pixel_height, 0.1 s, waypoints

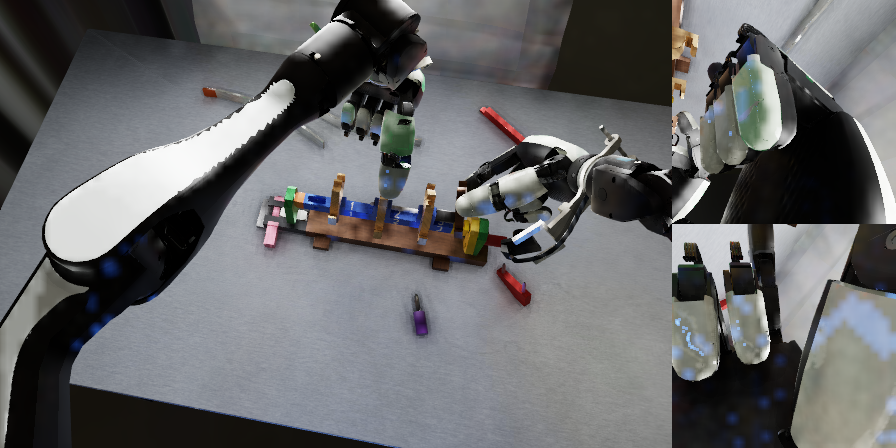R 174 622 315, -96 20 17, -27 -70 -66, 65, tips 37 119 70, 41 32 81, 24 77 -1, 40 74 -13, 55 71 -26. L 67 603 344, 24 74 -63, 13 62 78, 90, tips 13 -131 84, 17 -18 93, 15 -74 14, 32 -73 3, 49 -72 -7. Camera 750, 0 92 40, 100 0 0

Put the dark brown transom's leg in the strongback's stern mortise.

R470198126499499500456t500500500i500500500r500500500 L386168147501499501504t500501500i500499500r500500500
